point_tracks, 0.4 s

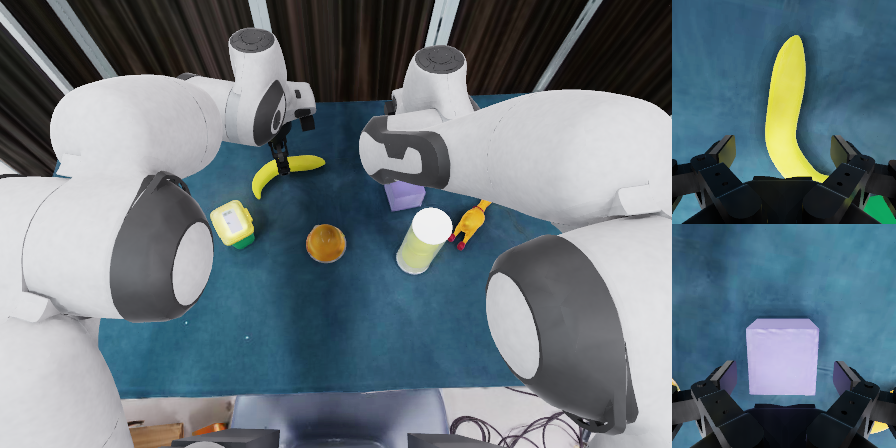R 155 -104 892, 2 40 92, 98 -20 6, 85. L -125 -156 949, 1 40 92, 24 89 -39, 85. Camera 871, -2 -40 -92
0: (417.1, 142.8, 0.781)
1: (384.6, 179.9, 0.888)
2: (432.2, 170.5, 0.895)
10: (272.8, 122.4, 0.839)
11: (285.3, 174.7, 0.929)
12: (276.6, 136.6, 0.969)

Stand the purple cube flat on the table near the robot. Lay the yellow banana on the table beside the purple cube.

0: (413.6, 148.5, 0.804)
1: (382.3, 184.1, 0.911)
2: (428.8, 174.9, 0.917)
10: (272.9, 126.9, 0.861)
11: (285.0, 175.4, 0.953)
12: (277.4, 142.1, 0.990)
